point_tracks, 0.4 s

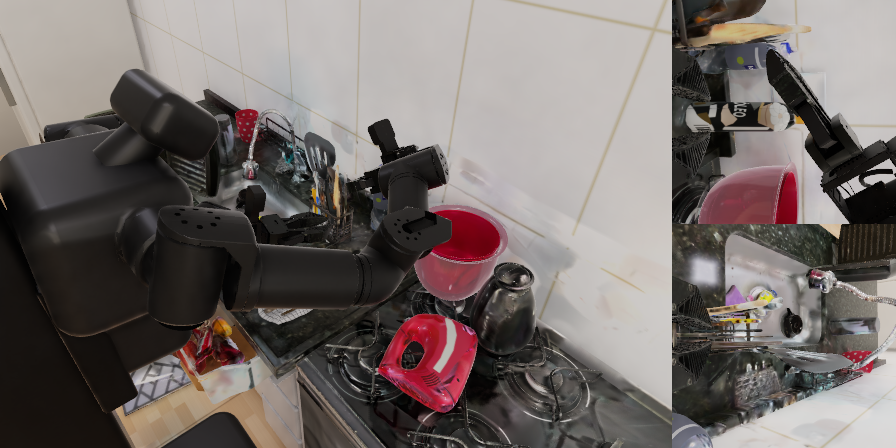R 43 -102 1225, -50 6 86, 79 -37 49, 13. L -22 0 1149, 88 -16 45, 46 54 -70, 28. Camera 890, -1 -79 -61
0: (379.2, 178.5, 1.122)
1: (347.7, 187.1, 1.217)
2: (357.4, 182.9, 1.233)
10: (281.7, 232.1, 1.095)
11: (331.4, 229.4, 1.132)
12: (322.7, 218.8, 1.166)

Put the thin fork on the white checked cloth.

0: (378.7, 179.1, 1.125)
1: (347.3, 187.7, 1.221)
2: (357.0, 183.5, 1.237)
10: (281.7, 232.1, 1.095)
11: (331.5, 229.6, 1.132)
12: (322.6, 218.7, 1.167)
